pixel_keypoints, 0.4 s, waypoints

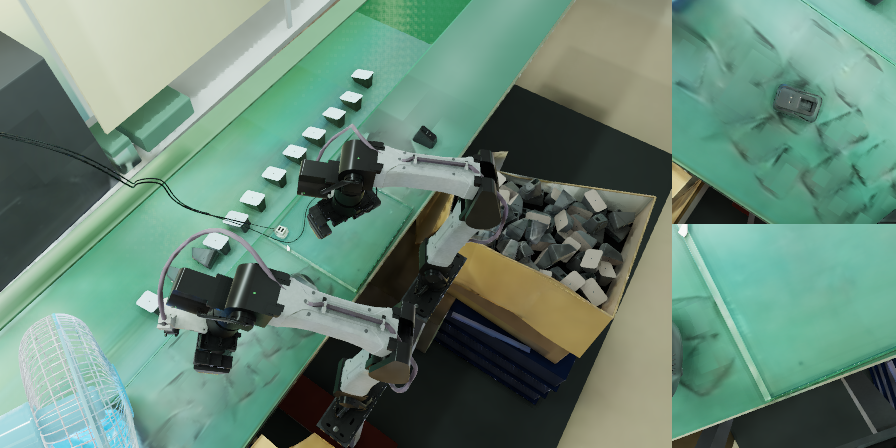R 13 -15 1110, -8 33 94, 84 -49 25, 94. L -223 194 896, -43 41 81, 2 -89 46, 93. Camera 1167, 0 -51 -86

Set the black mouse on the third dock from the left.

R491495494466546492509508493 L397636483381612485372713483
